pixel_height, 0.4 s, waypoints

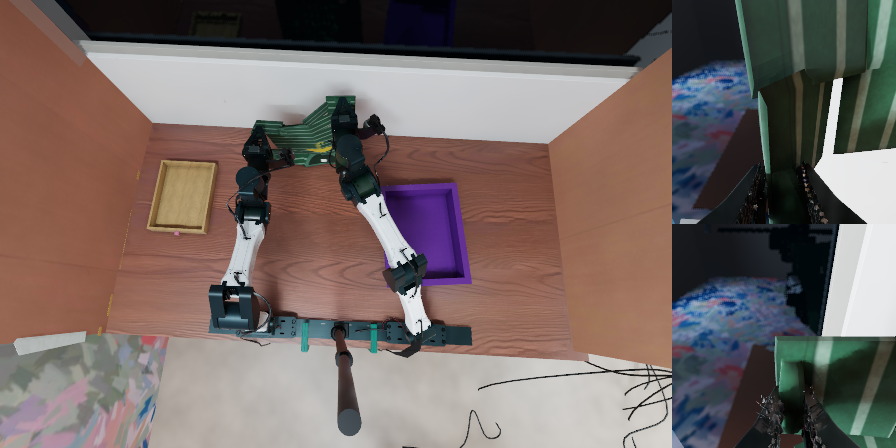R 17 728 526, -5 -6 100, 3 100 7, 11. L -213 785 474, 0 -6 100, -1 100 6, 15. Camera 1164, 0 97 26, 100 0 0

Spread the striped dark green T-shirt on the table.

R334120418480497500489 L249151356480492498485
